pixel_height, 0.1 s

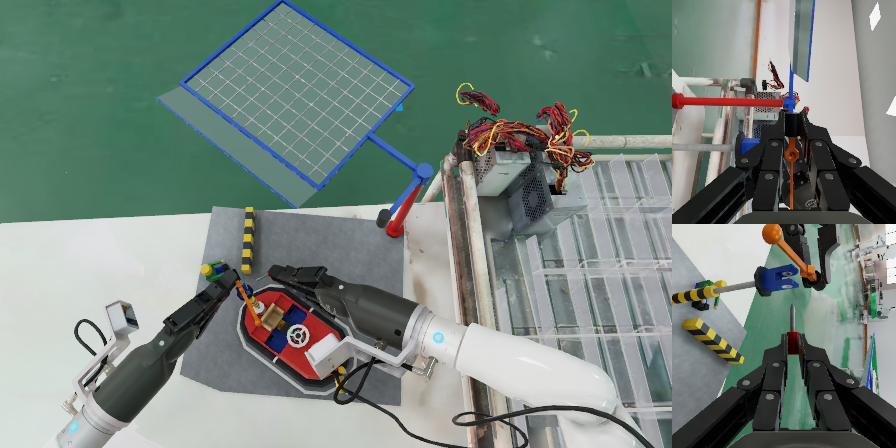R -70 650 151, -83 38 40, -22 -90 38, 9. L -143 638 139, 63 -1 78, -3 -100 1, 12. Camera 918, 4 94 34, 100 -4 0

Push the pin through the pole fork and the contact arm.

R276274267500500500491 L230279280500500500488
